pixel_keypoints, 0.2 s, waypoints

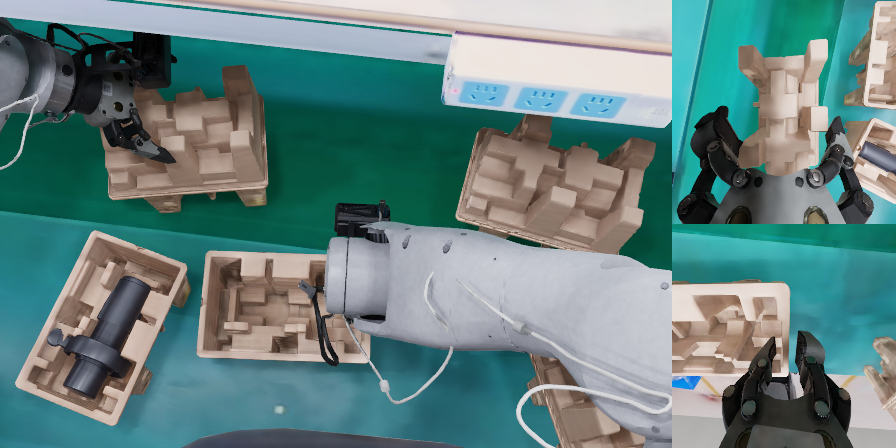R 43 116 948, 0 25 97, 100 4 -1, 27. L -211 -144 926, 69 9 72, 8 98 -20, 118. Camera 1042, 0 -31 -95

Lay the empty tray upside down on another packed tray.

R537610501519629500545631501 L241283466334399468329238470
